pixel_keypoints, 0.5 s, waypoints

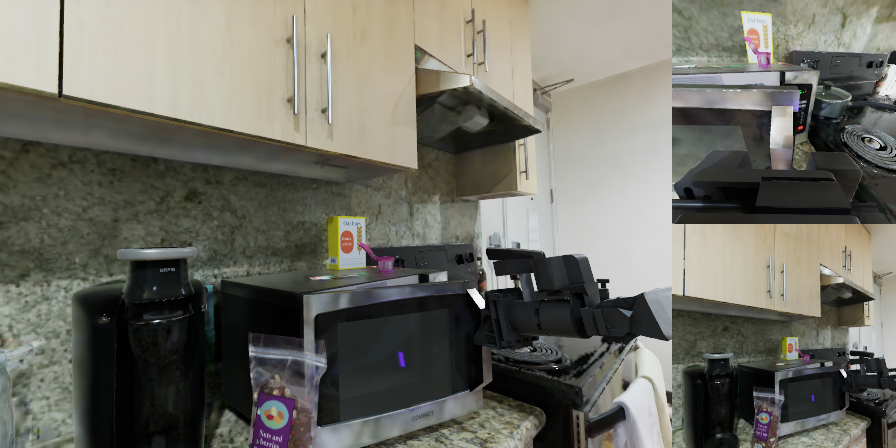R 288 226 631, -39 25 89, 92 0 40, 21. Camera 378, -2 -100 5

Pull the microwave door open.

R741708343672692391681691374
